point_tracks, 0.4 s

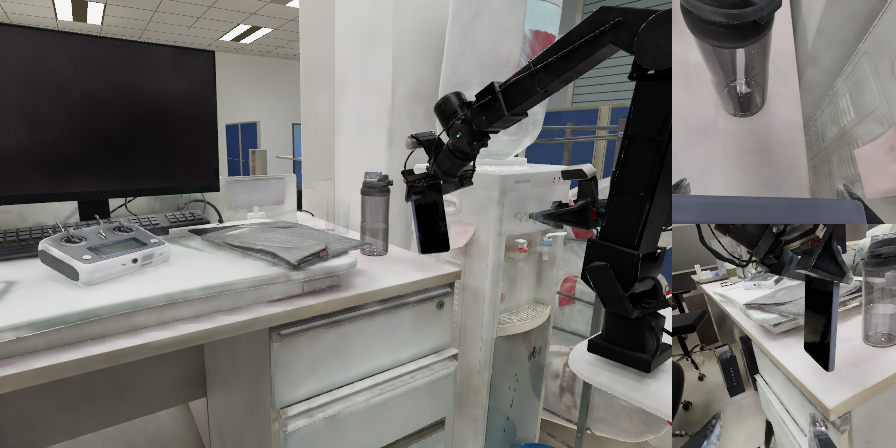R 406 -15 799, -100 3 -6, -6 -2 100, 47. L 186 -59 849, -27 50 82, 90 -18 41, 78. Camera 278, 0 -98 -21
0: (600.0, 214.4, 0.807)
1: (551.9, 216.4, 0.766)
2: (532.5, 216.2, 0.833)
10: (454.0, 159.6, 0.750)
11: (443.2, 192.6, 0.869)
12: (405.4, 199.5, 0.829)

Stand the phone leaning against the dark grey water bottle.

0: (599.9, 214.4, 0.807)
1: (552.1, 216.4, 0.765)
2: (532.3, 216.2, 0.834)
10: (448.0, 162.7, 0.761)
11: (427.9, 196.2, 0.870)
12: (407.2, 200.9, 0.844)
